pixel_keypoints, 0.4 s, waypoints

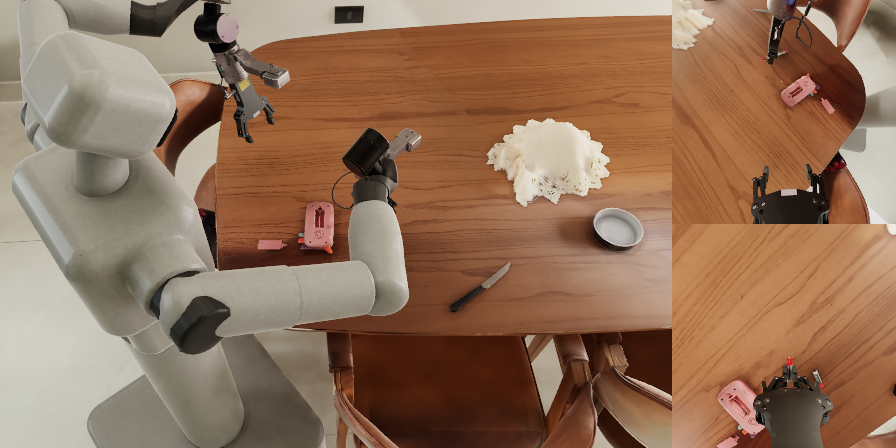R 103 -36 1391, 19 39 90, 76 53 -39, 9. L -179 -224 1411, 27 72 63, -60 64 -48, 70. Camera 1162, 0 -59 -81

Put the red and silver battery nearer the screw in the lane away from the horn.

R498448499497478499506481505 L405291500410375499437340501
